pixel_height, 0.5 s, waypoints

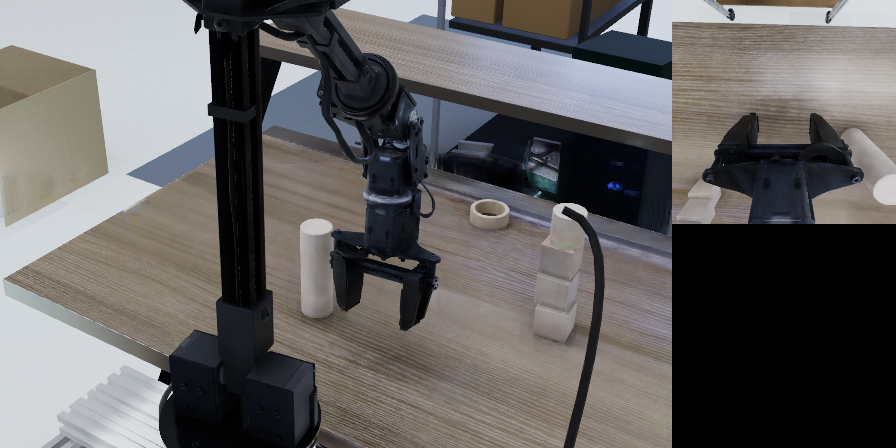R 37 495 711, -4 99 -16, -85 6 53, 51. Camera 554, 0 51 86, 100 0 0

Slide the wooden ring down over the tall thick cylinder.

R427262079507492499500
